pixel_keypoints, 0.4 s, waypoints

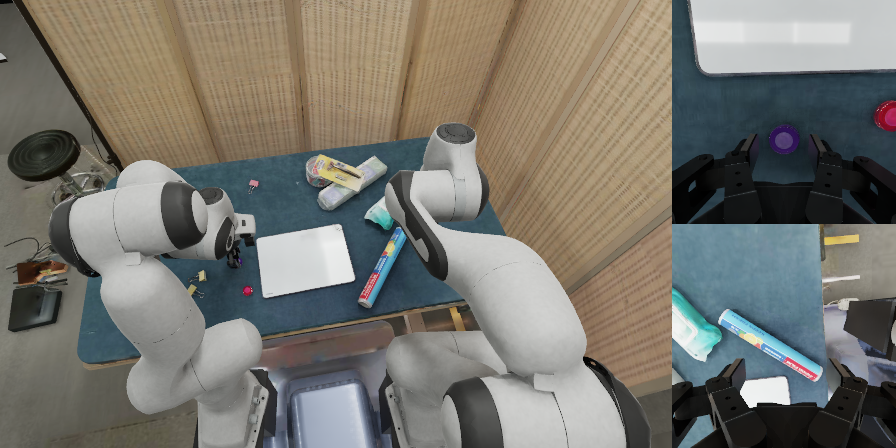R 221 5 983, 2 52 85, 8 85 -52, 72. L -318 106 1243, -1 54 84, 17 83 -53, 45. Camera 1140, 1 -55 -84

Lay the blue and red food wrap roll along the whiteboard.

R575488602559506586579543596 L382509437401550444399527441
